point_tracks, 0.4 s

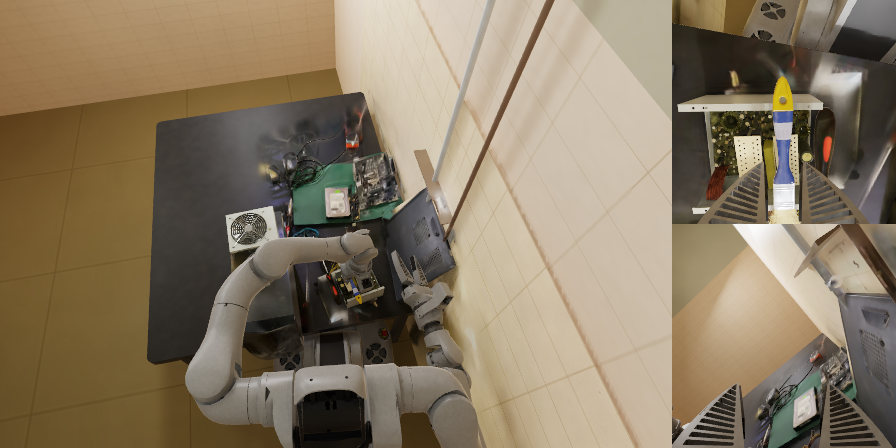R 221 109 1340, -25 -78 58, 76 22 61, 78. L 60 203 1530, -6 40 91, -94 29 -19, 32. Camera 1537, -2 -51 -86
0: (417.7, 290.0, 1.270)
1: (394.1, 255.1, 1.310)
2: (414.1, 260.3, 1.370)
10: (355.7, 269.1, 1.420)
11: (345.6, 281.2, 1.525)
12: (358.8, 276.7, 1.535)

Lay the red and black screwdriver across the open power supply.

0: (417.7, 290.0, 1.270)
1: (394.2, 255.2, 1.310)
2: (414.1, 260.3, 1.370)
10: (356.4, 266.4, 1.396)
11: (345.9, 279.2, 1.499)
12: (359.7, 274.4, 1.510)
